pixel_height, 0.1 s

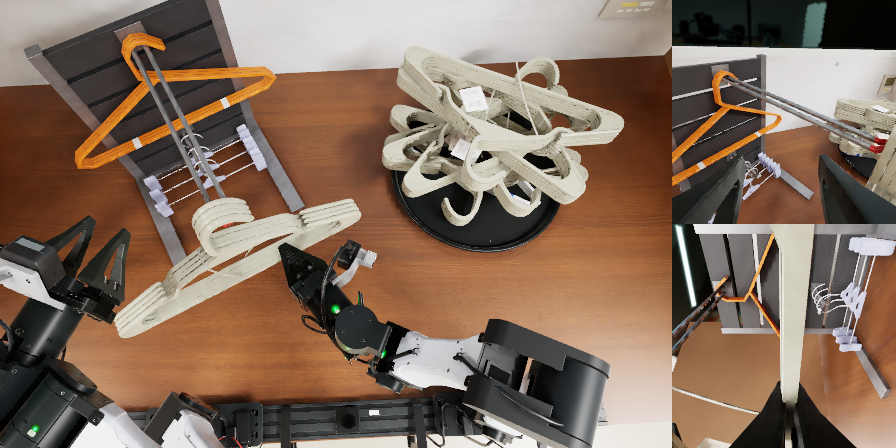R -85 700 228, -62 0 78, -1 100 0, 6. L -276 506 187, 35 6 94, 94 -7 -34, 47. Camera 900, -1 93 36, 100 1 0

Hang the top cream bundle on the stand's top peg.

R284250197498498501494 L104234395500500500499
